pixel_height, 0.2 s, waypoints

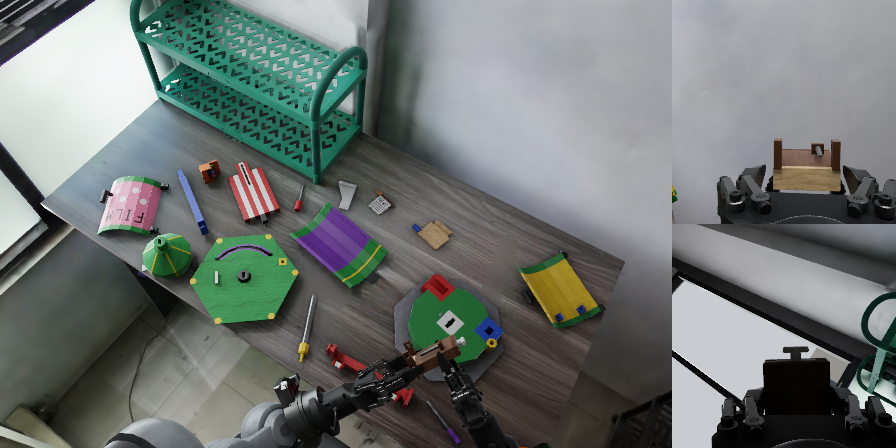R 166 843 272, -49 -46 74, 14 80 59, 60. L 133 859 262, 85 -40 34, -15 -80 -58, 79. Camera 1073, 0 86 52, 100 0 0

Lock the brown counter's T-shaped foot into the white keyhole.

R440352230500500500459 L425360218500500500501
